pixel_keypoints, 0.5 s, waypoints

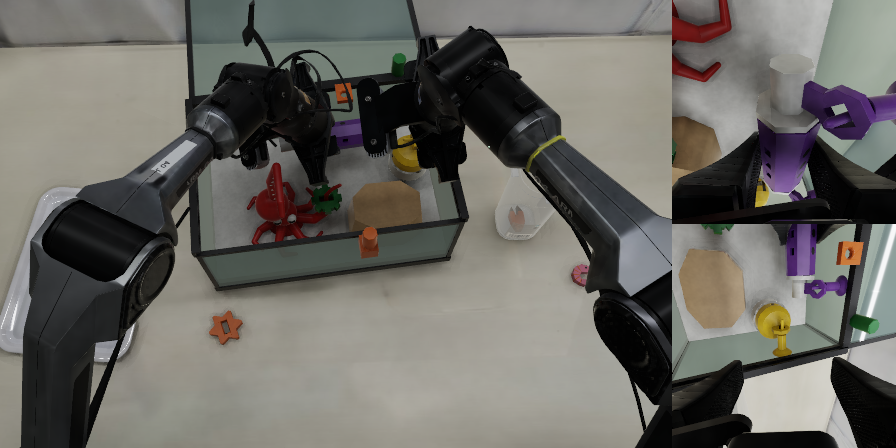R 114 -125 757, 2 4 100, -14 -99 4, 74. L -12 -125 873, 34 9 94, -16 -98 15, 37. Camera 852, -1 -40 -92

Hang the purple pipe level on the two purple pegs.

R590320600584420576573316590 L456336500487332501494404499
